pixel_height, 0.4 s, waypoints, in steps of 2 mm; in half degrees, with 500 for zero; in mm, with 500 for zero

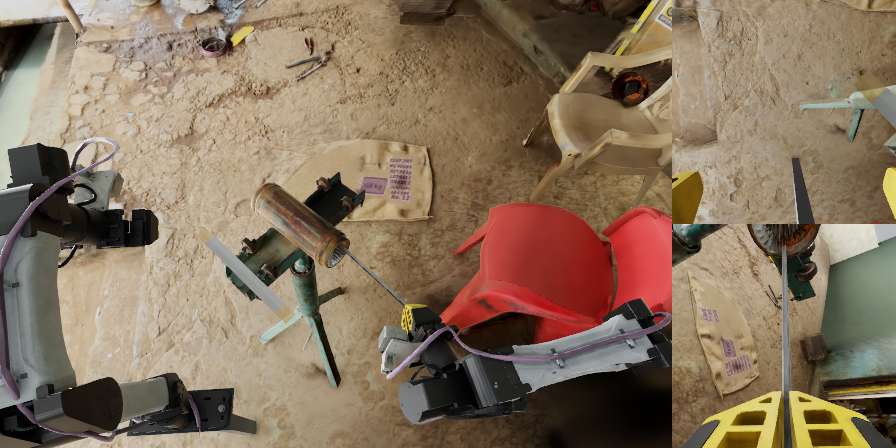R 136 714 235, -34 27 90, 26 -89 37, 3. L -396 591 342, -2 91 42, 100 0 7, 94. Camera 1583, -1 86 52, 100 1 0

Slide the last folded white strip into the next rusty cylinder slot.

R410310435500500499497 L121232496
